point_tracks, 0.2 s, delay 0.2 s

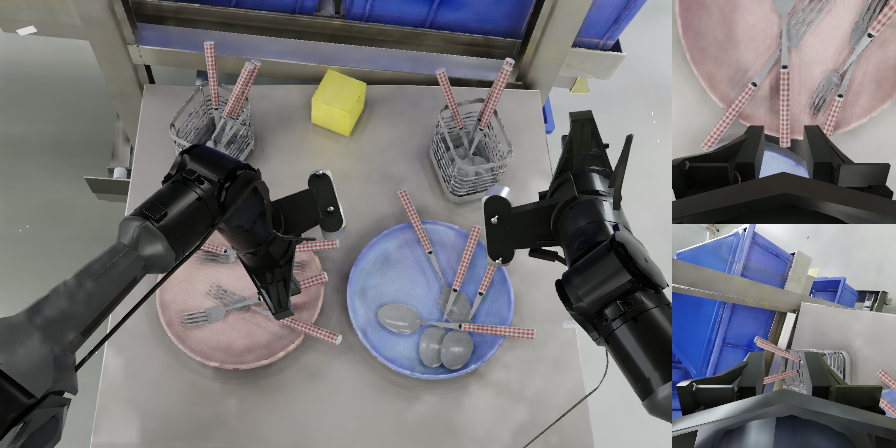R 245 -61 726, 16 -49 86, 17 87 47, 32. L -59 55 832, 23 41 88, -25 -85 46, 32. Camera 860, 3 -44 -90
0: (591.1, 221.4, 0.624)
1: (572.9, 141.5, 0.714)
2: (573.7, 186.9, 0.738)
10: (252.4, 229.0, 0.726)
11: (281.2, 251.2, 0.844)
12: (290.7, 290.1, 0.820)

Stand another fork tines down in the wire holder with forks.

0: (608.1, 239.9, 0.619)
1: (586.4, 157.8, 0.710)
2: (567.4, 201.9, 0.736)
10: (252.4, 229.0, 0.726)
11: (281.2, 251.2, 0.844)
12: (290.7, 289.9, 0.820)
